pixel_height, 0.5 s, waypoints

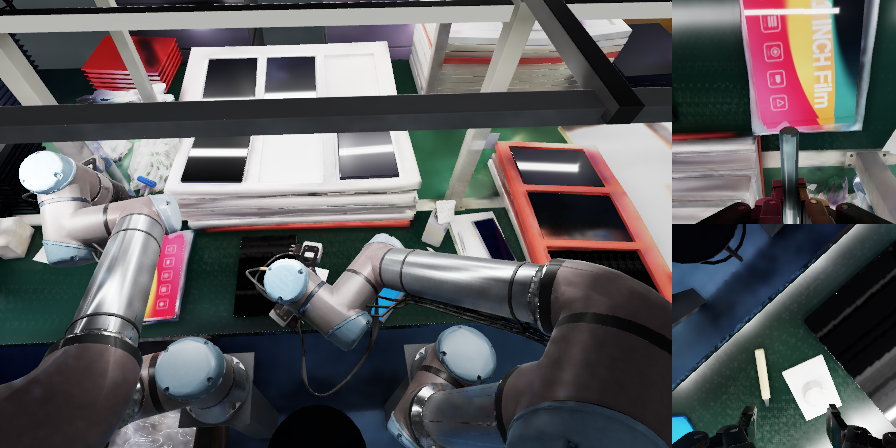R -44 869 383, 13 93 35, -77 -13 62, 59. L -487 759 553, 0 91 42, -100 0 -1, 13. Camera 972, 0 83 56, 100 -1 0

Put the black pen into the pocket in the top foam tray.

R326291101491487489497 L210178228499497500487
